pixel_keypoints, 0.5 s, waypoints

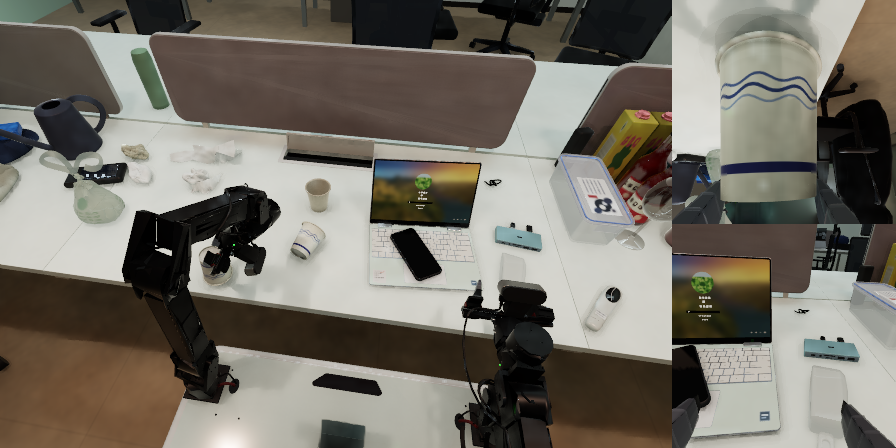R 361 140 762, 19 -67 72, 98 13 -14, 88. L -312 75 872, -71 40 59, -13 74 -66, 54. Camera 810, 0 -65 -76

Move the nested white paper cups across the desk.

R673669500 L403523510370576497385525522
